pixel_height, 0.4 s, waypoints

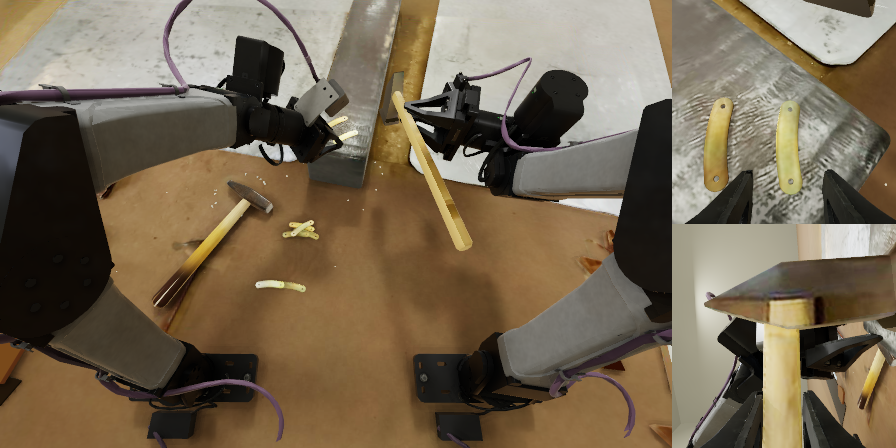R 119 352 343, -95 0 30, -3 100 -9, 19. L -10 438 369, 67 65 35, 50 -5 -87, 35. Camera 562, 0 92 39, 100 0 0

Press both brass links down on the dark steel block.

R410114211500500500481 L330124146515504484501
